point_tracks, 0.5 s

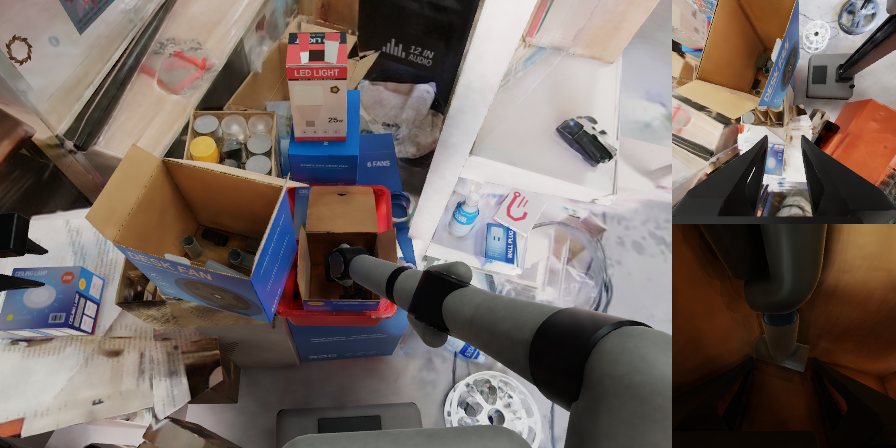R 49 105 1060, 30 9 95, -95 13 29, 70. L -382 55 537, 40 26 88, 11 94 -32, 40. Camera 1023, 0 -48 -87
0: (341.7, 266.1, 0.946)
1: (373.1, 264.0, 1.047)
2: (338.3, 267.5, 1.073)
10: (-86.6, 247.8, 0.431)
11: (31.5, 290.9, 0.527)
12: (37.1, 245.0, 0.546)

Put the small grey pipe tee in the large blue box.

0: (342.6, 267.8, 0.955)
1: (371.8, 265.6, 1.057)
2: (341.3, 269.0, 1.080)
10: (-86.7, 247.9, 0.431)
11: (31.4, 290.9, 0.527)
12: (37.0, 244.8, 0.546)
